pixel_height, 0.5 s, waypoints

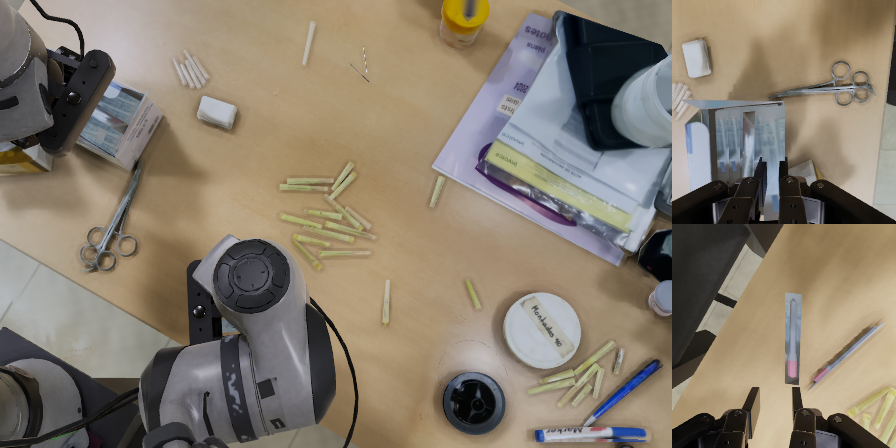R -70 1013 70, 1 100 -5, -9 5 99, 30. L -341 918 324, 1 100 0, -46 0 -89, 13. Camera 1095, 0 98 20, 100 0 0

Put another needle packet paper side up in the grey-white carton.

R278320053506502501499 L073098163500503501488
